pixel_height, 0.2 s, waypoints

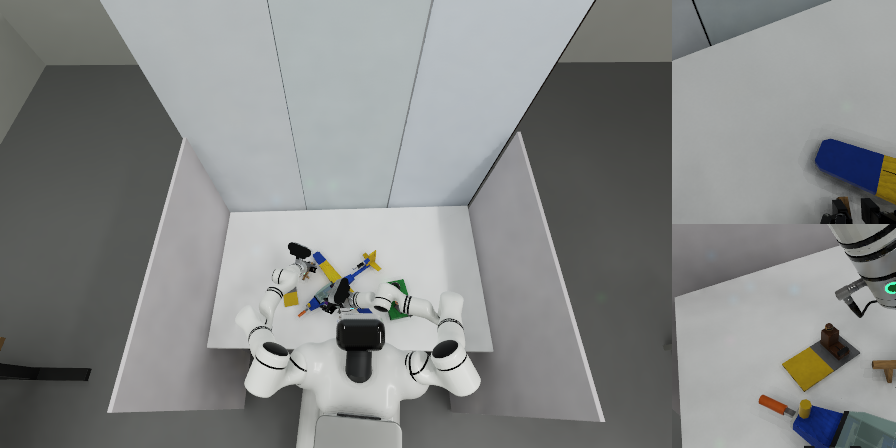R -71 1400 365, -62 77 15, 38 13 92, 28. L -139 1476 559, 22 86 45, 90 0 -44, 18. Camera 1522, -2 89 46, 100 2 0

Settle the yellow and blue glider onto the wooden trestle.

R325303121501501500501 L311265045499501500499
